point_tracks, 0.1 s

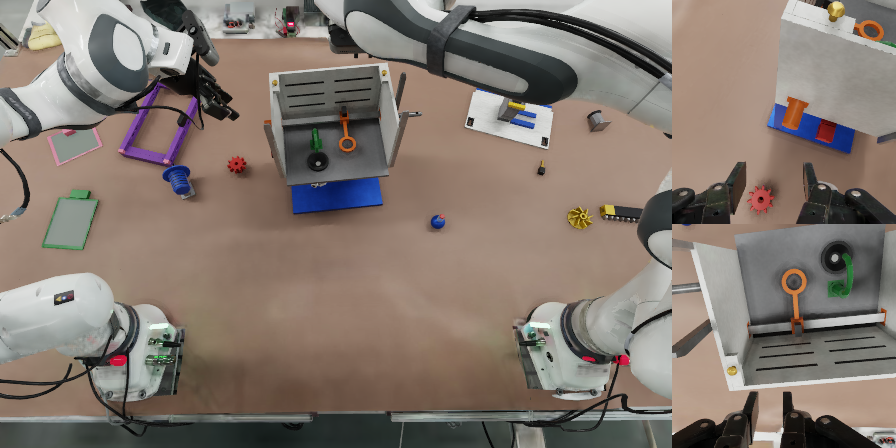R 52 -341 676, 2 8 100, -100 4 2, 21. L -243 -265 793, 44 20 88, 43 81 -40, 49. Camera 935, -1 -35 -94
0: (366.6, 5.7, 0.557)
1: (373.2, 48.7, 0.676)
2: (352.0, 49.7, 0.677)
10: (187.0, 78.0, 0.688)
11: (234.4, 118.3, 0.779)
12: (225.2, 98.0, 0.807)

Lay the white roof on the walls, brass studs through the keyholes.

0: (384.7, -4.4, 0.552)
1: (388.8, 44.8, 0.670)
2: (367.6, 42.1, 0.672)
10: (168.6, 77.9, 0.667)
11: (218.1, 119.3, 0.764)
12: (201.7, 99.5, 0.792)
